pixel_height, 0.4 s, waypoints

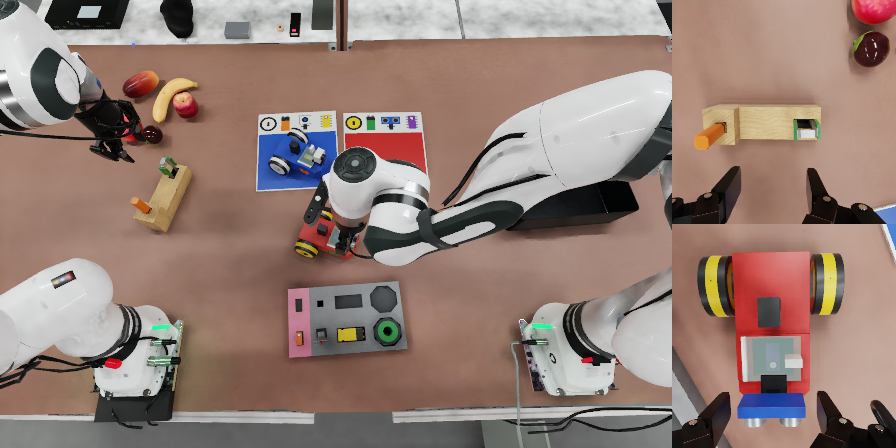R 20 837 287, -1 100 1, 36 0 93, 74. L -500 702 466, 0 100 0, 25 0 97, 57. Camera 936, -2 93 36, 100 2 0

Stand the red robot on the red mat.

R334225144499500499467 L134149233500500500501
